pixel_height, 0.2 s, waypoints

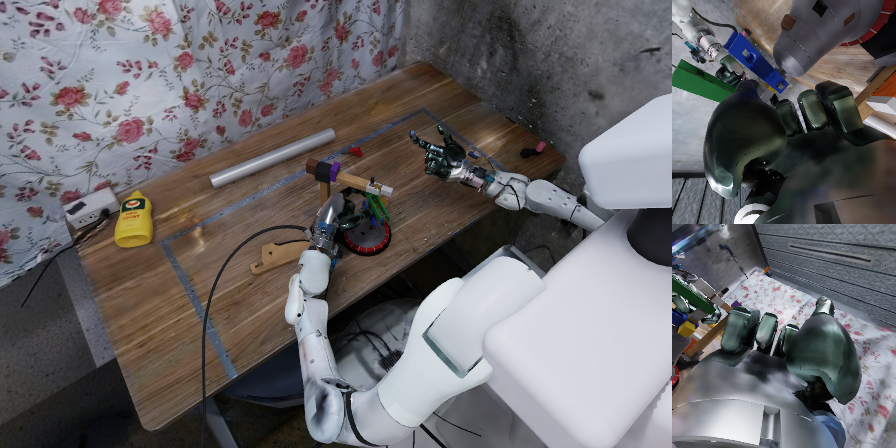R 231 711 804, -50 -84 19, 77 -54 -34, 64, tips 36 -121 246, 38 -199 247, 37 -138 147, 59 -137 142, 72 -143 123. L 89 839 686, 88 26 39, -40 -2 92, 25, tips -32 153 230, -30 188 228, -9 153 138, 12 156 132, 27 165 118. Camera 1002, 0 81 59, 100 0 0

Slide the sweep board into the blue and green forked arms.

R427133292500500500503t500500500i500500500 L361202170499498500502t500501500i500499500r500500500
